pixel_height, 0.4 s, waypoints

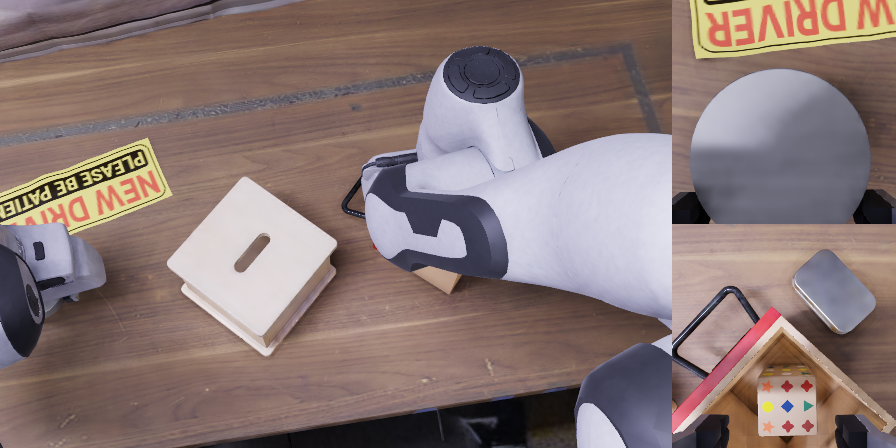R 131 898 405, 0 100 2, 99 0 15, 60. L -366 934 278, 2 100 0, 96 -2 29, 75. Camera 1018, 0 93 38, 100 0 0

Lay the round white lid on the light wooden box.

R428189134498542500495 L085288146499521502498
